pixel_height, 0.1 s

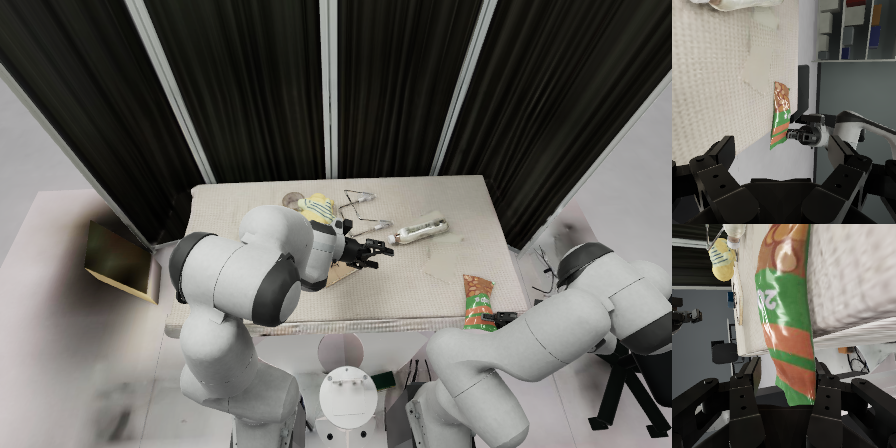R 489 1168 415, -89 33 30, 32 94 -11, 43. L 148 1012 554, 90 44 -1, 44 -90 0, 82. Camera 1185, 0 83 56, 100 0 0

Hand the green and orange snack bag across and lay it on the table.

R487321017500500500460 L404261165501501491500
